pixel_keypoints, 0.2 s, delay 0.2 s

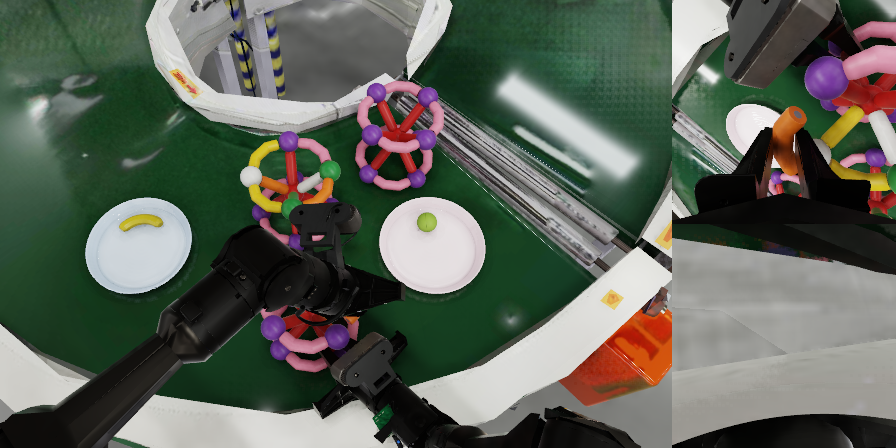R -14 177 799, -62 -42 66, -76 54 -36, 17. L 30 100 692, 37 25 89, -93 4 37, 17. Camera 838, -1 -44 -90

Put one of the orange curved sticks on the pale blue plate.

R544748500496667496486680504 L485593494513611491528612500
